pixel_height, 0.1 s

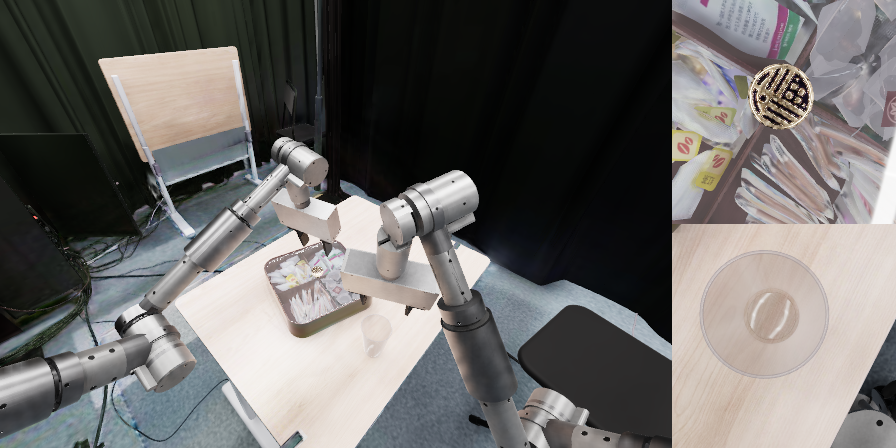R 99 471 361, 10 93 34, 95 0 -30, 78. L -51 497 562, 14 96 23, 86 0 -51, 64. Base. Camera 675, 0 61 80, 100 0 0

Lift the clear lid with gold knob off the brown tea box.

R386302204500500500500 L315252152496499502495 B500500500
